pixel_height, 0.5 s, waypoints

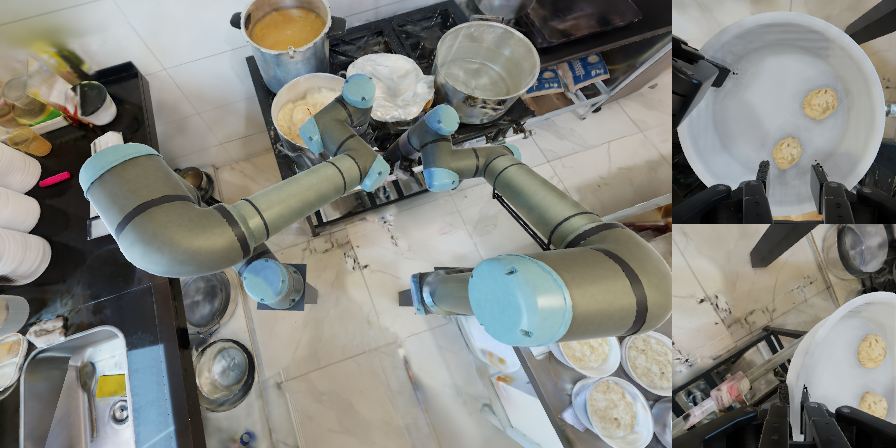R 125 846 454, -39 92 8, -90 -40 17, 9. L 23 803 502, -5 99 13, -92 0 -39, 36. Camera 986, -3 96 29, 100 3 0

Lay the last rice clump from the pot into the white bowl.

R379170140500499501499 L339116202498479495499
